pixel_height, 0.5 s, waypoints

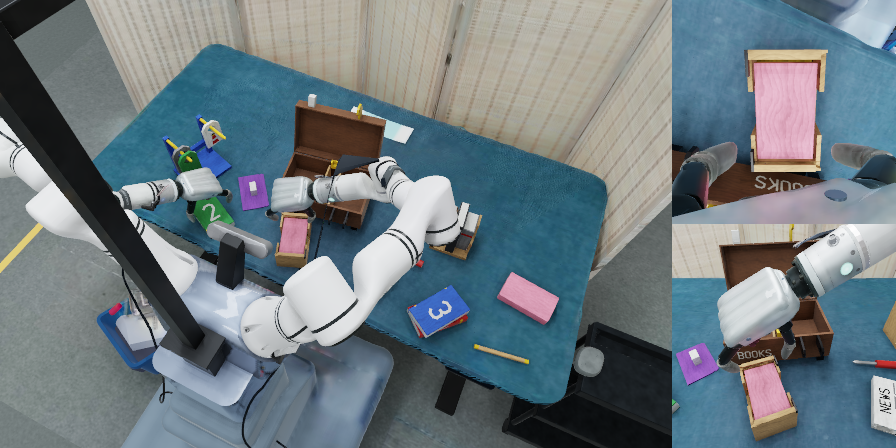R -100 1035 657, 0 100 -2, -100 0 8, 73, tips -4 80 138, -13 141 153, -15 87 76, -34 78 72, -51 80 66. L -333 1109 731, 10 99 -14, 80 0 60, 96, tips 6 67 144, 16 153 150, 21 87 84, 37 78 73, 54 80 67. Camera 1155, 1 85 53, 100 -1 0

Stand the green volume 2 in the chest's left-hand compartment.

R293217121500500500508i500500500r500500500 L213216020500500500506t500500500i500500500
